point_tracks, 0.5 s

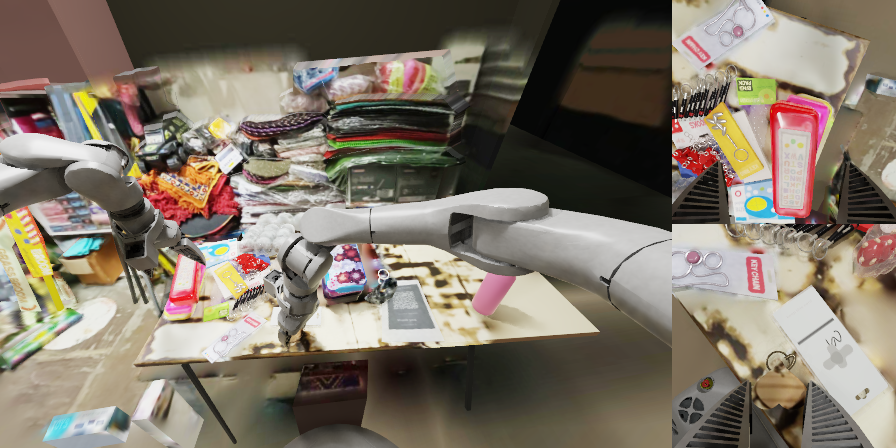R -116 300 675, -17 71 68, 58 -49 66, 56. L -435 119 679, -9 63 77, -94 20 -27, 119. Base. Camera 684, 1 -80 -60
0: (296.4, 313.1, 0.593)
1: (283.6, 344.6, 0.650)
2: (302.8, 323.2, 0.699)
10: (157.7, 242.2, 0.586)
11: (149.1, 273.5, 0.660)
12: (205.5, 261.0, 0.698)
base: (0.000, 0.000, 0.000)

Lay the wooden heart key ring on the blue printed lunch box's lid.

0: (298.9, 300.9, 0.579)
1: (286.6, 333.3, 0.638)
2: (304.7, 313.5, 0.684)
10: (157.8, 242.2, 0.586)
11: (149.1, 273.6, 0.660)
12: (205.5, 261.0, 0.698)
base: (0.000, 0.000, 0.001)
